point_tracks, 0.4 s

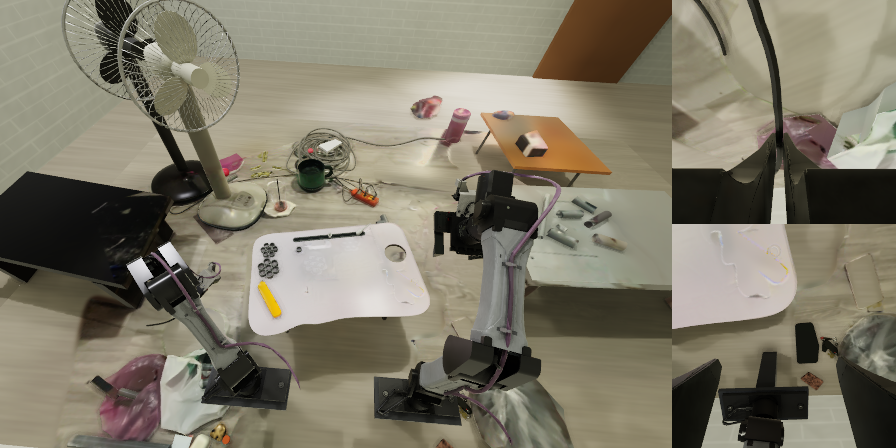R 297 73 691, 2 22 98, 100 7 -3, 87. L -539 301 978, -17 54 83, 78 58 -22, 5. Camera 1126, 3 -64 -77
0: (475.6, 246.1, 0.574)
1: (431.6, 251.1, 0.693)
2: (474.1, 254.3, 0.689)
10: (175.6, 296.8, 0.879)
11: (188.6, 309.7, 0.976)
12: (184.0, 305.2, 0.981)

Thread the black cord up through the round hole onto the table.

0: (475.6, 246.0, 0.574)
1: (431.6, 251.0, 0.693)
2: (474.1, 254.3, 0.689)
10: (162.8, 282.2, 0.784)
11: (174.6, 292.5, 0.887)
12: (169.3, 289.2, 0.886)
